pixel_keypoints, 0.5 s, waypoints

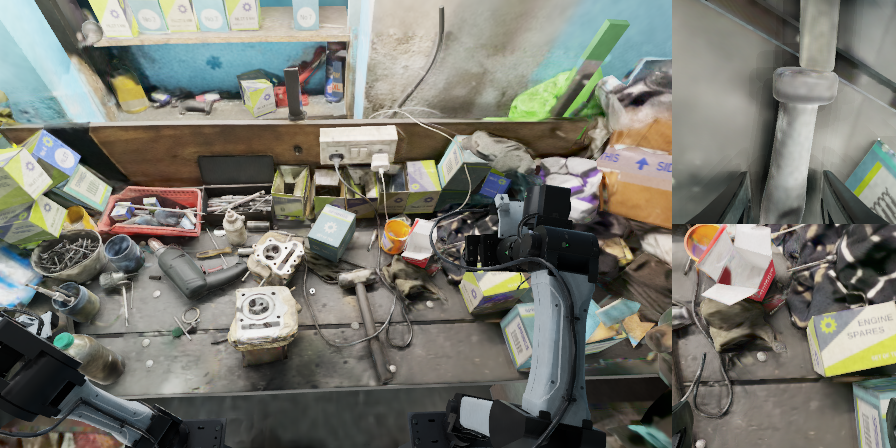R 307 60 764, -4 9 99, 100 0 4, 98. L -633 321 915, 3 47 88, 84 -49 23, 35. Camera 965, 1 -57 -82

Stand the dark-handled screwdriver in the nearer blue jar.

R684543500 L200689505246694502228710505
